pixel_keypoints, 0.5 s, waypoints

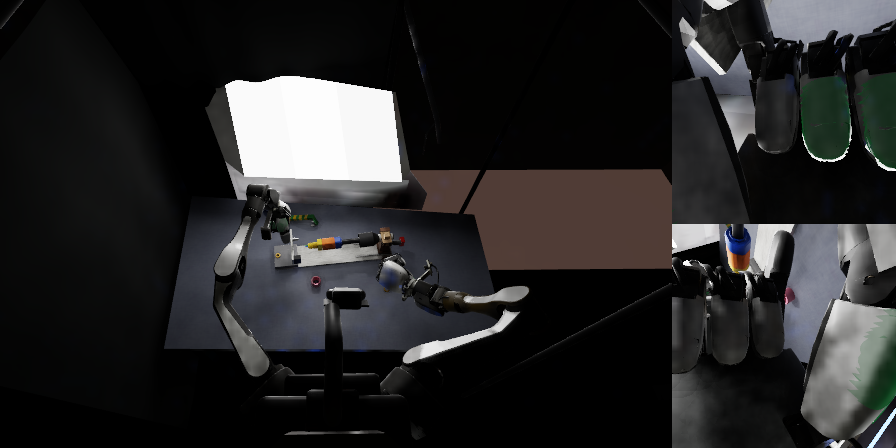R 210 157 1290, 3 12 99, 91 41 -7, 40, tips 29 107 71, 32 40 76, 19 75 5, 35 73 -7, 50 72 -24. L -177 57 1333, 68 71 20, -13 -16 98, 18, tips 39 -99 65, 37 -55 68, 19 -76 8, 34 -74 -5, 46 -74 -24. Camera 1294, 1 -54 -84

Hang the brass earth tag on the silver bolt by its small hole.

R554592552545581547559585548t500500500i500500500r500500500 L428488500452522493452524506t500500500i500500500l500500500
